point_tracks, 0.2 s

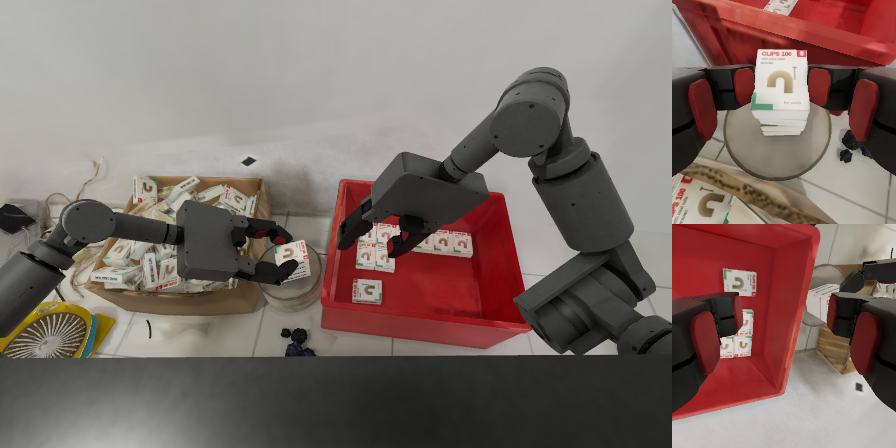R 77 49 752, -38 46 80, -92 -19 -33, 106. L -124 84 865, 71 21 67, 24 82 -52, 38. Base. Camera 968, -1 -57 -82
0: (395.9, 220.8, 0.655)
1: (391.9, 249.0, 0.773)
2: (344.1, 240.1, 0.731)
10: (250.5, 247.9, 0.785)
11: (291.9, 264.5, 0.850)
12: (288.3, 245.8, 0.880)
base: (0.000, 0.000, 0.000)

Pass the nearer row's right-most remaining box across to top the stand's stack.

0: (395.9, 220.9, 0.655)
1: (392.0, 249.0, 0.773)
2: (344.2, 240.1, 0.731)
10: (250.5, 248.4, 0.786)
11: (291.6, 263.2, 0.853)
12: (288.6, 247.7, 0.878)
